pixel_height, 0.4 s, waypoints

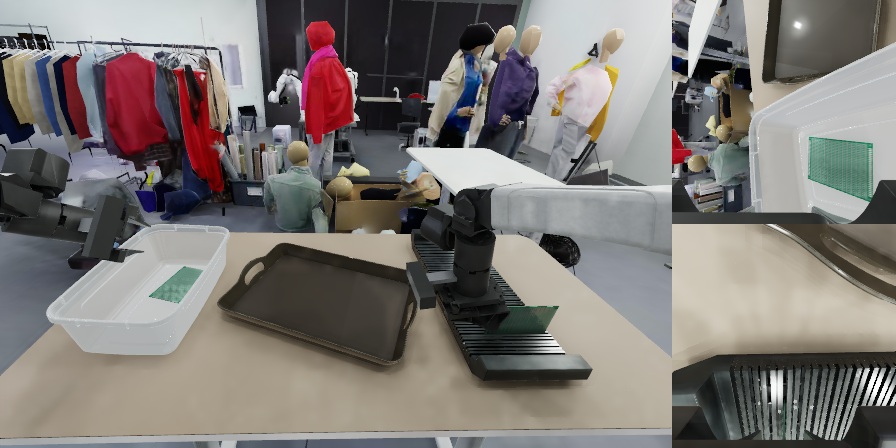R 296 409 422, 16 99 5, -4 -5 100, 36. L -380 314 525, 55 57 61, -12 78 -61, 48. Camera 477, 1 46 89, 100 -3 0

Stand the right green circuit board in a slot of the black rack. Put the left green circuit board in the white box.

R495300115505500501499 L140238163500500500501
